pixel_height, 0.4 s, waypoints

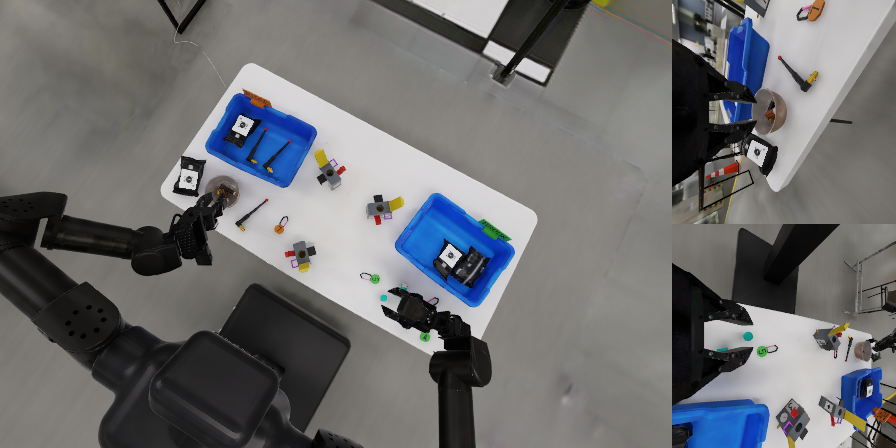R 158 1070 -47, -51 82 26, 43 -1 90, 43. L -388 1060 275, 1 75 67, -100 1 0, 33. Camera 1152, 0 98 17, 100 0 0

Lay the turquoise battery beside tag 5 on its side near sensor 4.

R390302078500500500501 L217197091500500500500
